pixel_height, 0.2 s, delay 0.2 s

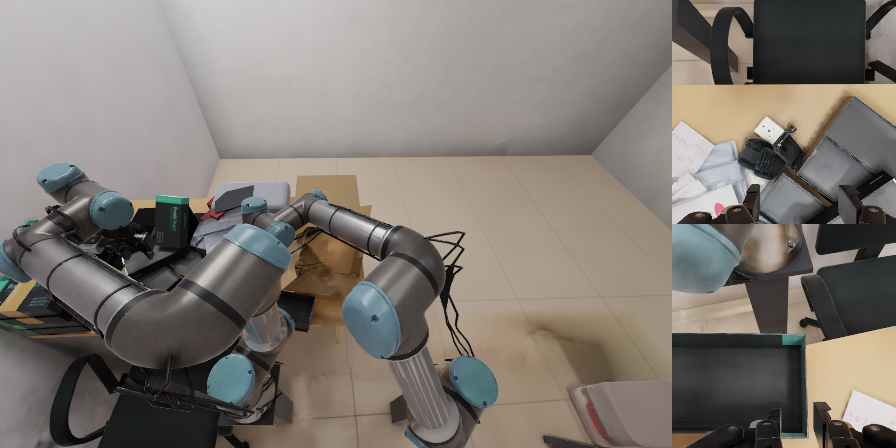R -252 850 424, -6 93 -37, -98 0 18, 28. L -587 685 437, 0 100 0, -100 0 -4, 63. Camera 987, 1 77 64, 100 -1 0

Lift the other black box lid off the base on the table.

R258291113500500500500 L140256303500500500501
